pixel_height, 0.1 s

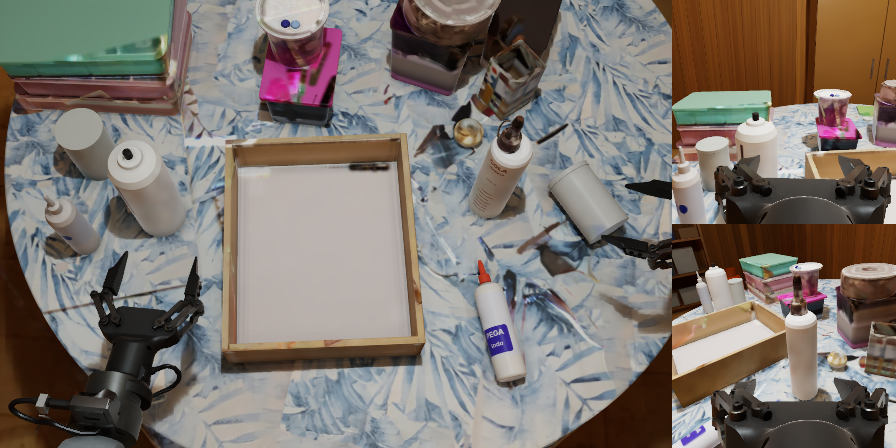R 376 873 373, -78 45 43, 51 8 86, 89. L -221 849 299, 10 24 96, 100 -2 -9, 89. Camera 1066, 0 93 38, 100 0 0

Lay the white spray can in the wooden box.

R585202162499499503500
